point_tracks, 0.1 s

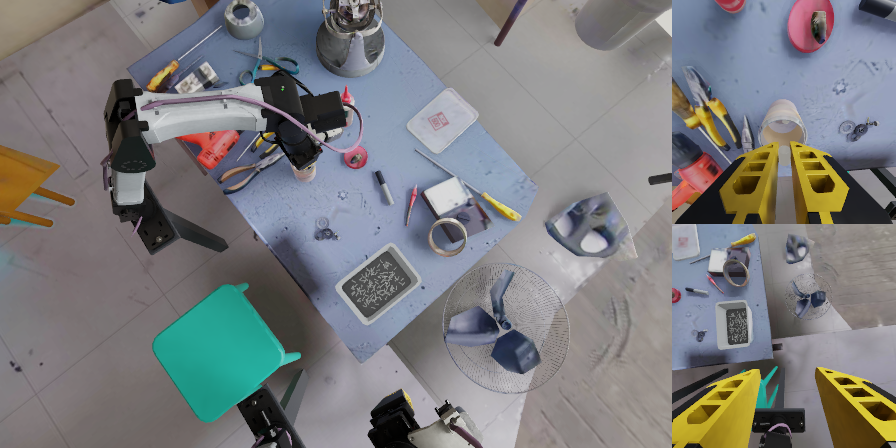R 120 294 553, 38 -9 92, 57 81 -16, 55. L -75 -153 842, 5 18 98, 57 80 -18, 11. Camera 903, 0 -20 -98
0: (398.0, 478.0, 0.443)
1: (401.2, 398.1, 0.559)
2: (431.4, 442.9, 0.548)
10: (294.7, 134.9, 0.724)
11: (306.9, 162.0, 0.840)
12: (299.4, 151.7, 0.845)

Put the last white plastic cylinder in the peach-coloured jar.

0: (390.8, 440.2, 0.466)
1: (391.7, 373.3, 0.582)
2: (416.0, 406.6, 0.576)
10: (297.7, 138.9, 0.751)
11: (305.3, 165.2, 0.867)
12: (299.3, 156.8, 0.871)
